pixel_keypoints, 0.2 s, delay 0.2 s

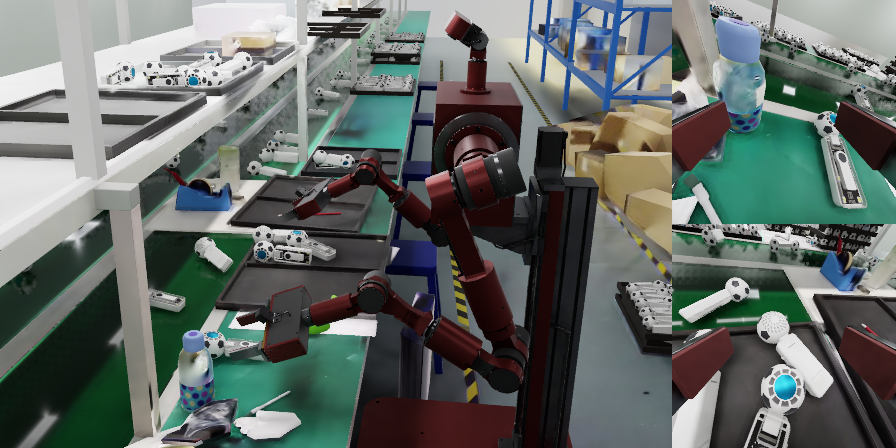R -139 -39 2226, -77 35 53, 35 -47 81, 92. L -195 232 1497, -92 30 25, 3 -58 81, 92. Camera 861, 0 -94 -34

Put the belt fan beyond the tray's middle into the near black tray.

R472439472434471479452452475 L457644501408640500401697501
